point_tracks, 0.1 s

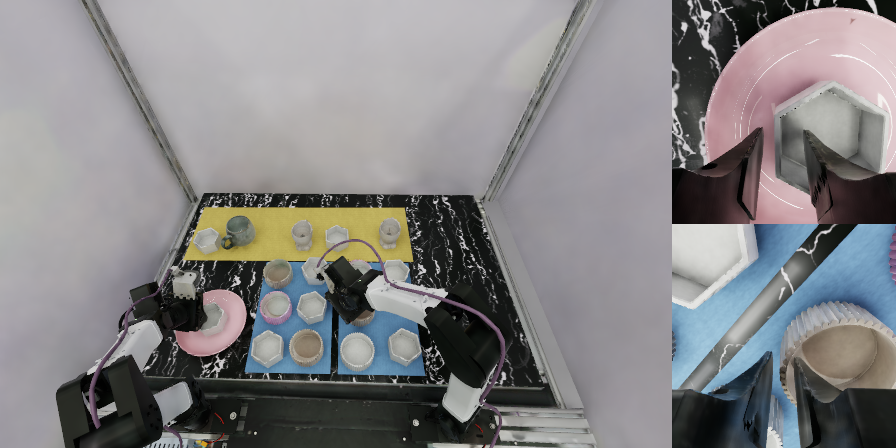R 33 259 889, -24 38 89, 74 -53 42, 16. L -397 266 898, 15 -1 99, 98 9 -15, 30. Camera 885, -2 -65 -76
0: (360.5, 308.8, 0.782)
1: (343.0, 318.3, 0.882)
2: (352.0, 310.2, 0.897)
10: (171.0, 330.5, 0.779)
11: (207.1, 317.0, 0.894)
12: (191.3, 314.8, 0.902)

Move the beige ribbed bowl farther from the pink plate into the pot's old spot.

0: (360.9, 307.8, 0.778)
1: (342.0, 318.5, 0.876)
2: (353.2, 308.6, 0.894)
10: (171.5, 328.1, 0.785)
11: (206.5, 312.8, 0.900)
12: (190.3, 310.6, 0.906)
